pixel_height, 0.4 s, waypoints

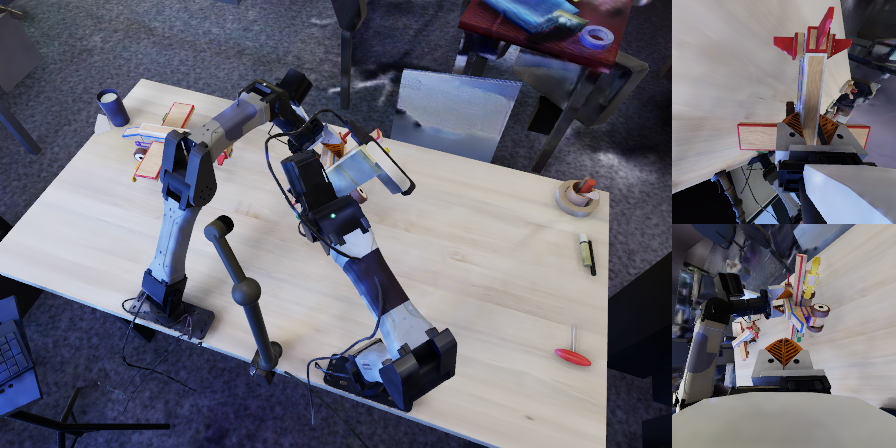R -39 731 558, -4 61 79, 69 59 -42, 0. L -10 879 751, 63 78 -6, 76 -59 29, 31. Camera 1037, 0 85 53, 100 0 0

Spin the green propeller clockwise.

R304199249515527505500 L330162149499499503469
